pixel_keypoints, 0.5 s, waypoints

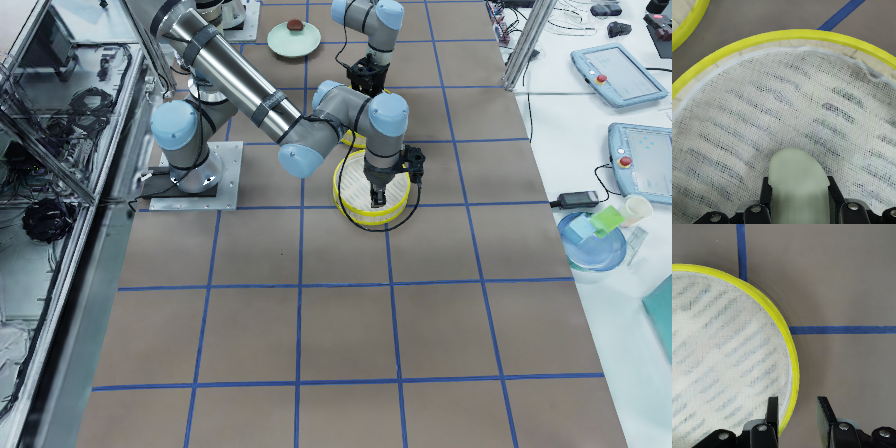R 101 -65 1039, 0 48 88, 2 88 -48, 30. L 92 -360 1294, -16 64 75, -76 -56 32, 36. Camera 1009, -1 -48 -87

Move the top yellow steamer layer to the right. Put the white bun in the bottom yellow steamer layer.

R543419495539451494540472497 L537281501522326501536338501
